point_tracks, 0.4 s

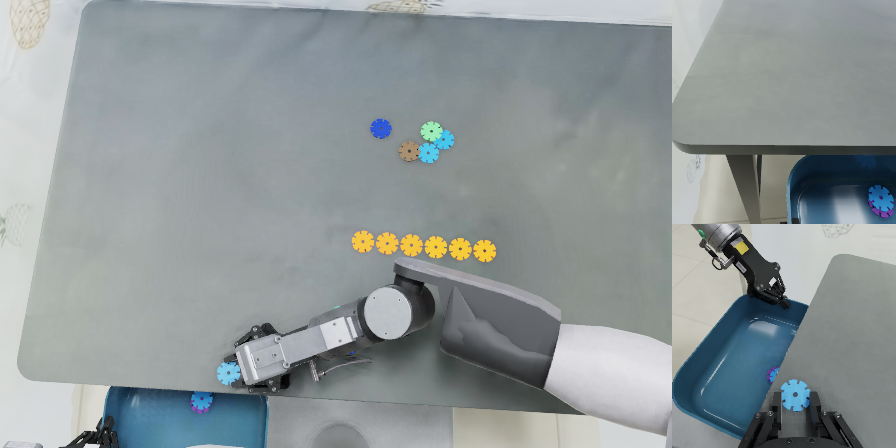R -132 196 819, -80 38 47, -32 -92 22, 26. L -332 288 872, 9 -55 83, 100 3 -9, 3. Camera 854, -1 -25 -97
0: (307.2, 343.6, 0.763)
1: (243.3, 385.8, 0.814)
2: (233.9, 352.9, 0.824)
10: (67.5, 501.8, 0.773)
11: (113.4, 424.7, 0.871)
12: (98.3, 423.7, 0.874)

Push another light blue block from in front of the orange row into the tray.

0: (276.4, 334.4, 0.765)
1: (225.5, 392.4, 0.812)
2: (208.4, 362.9, 0.821)
10: (67.7, 501.8, 0.773)
11: (112.7, 424.6, 0.872)
12: (99.3, 423.8, 0.873)
